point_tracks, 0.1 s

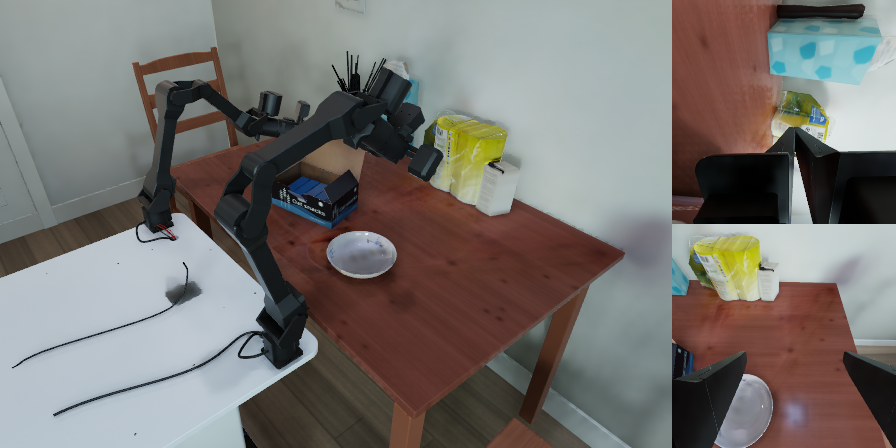R 163 -125 1015, 60 27 75, 62 43 -65, 86. L -54 -279 1565, 91 9 41, 26 -89 -37, 0. Camera 808, 0 -82 -57
0: (384.7, 140.3, 0.924)
1: (397.3, 154.5, 1.049)
2: (434.9, 172.7, 0.980)
10: (283.1, 129.5, 1.515)
11: (319.9, 132.9, 1.561)
12: (318.3, 139.0, 1.568)

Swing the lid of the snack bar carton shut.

0: (384.6, 140.3, 0.924)
1: (397.2, 154.4, 1.049)
2: (434.8, 172.5, 0.980)
10: (277.7, 124.8, 1.487)
11: (314.8, 131.4, 1.535)
12: (312.9, 137.5, 1.542)
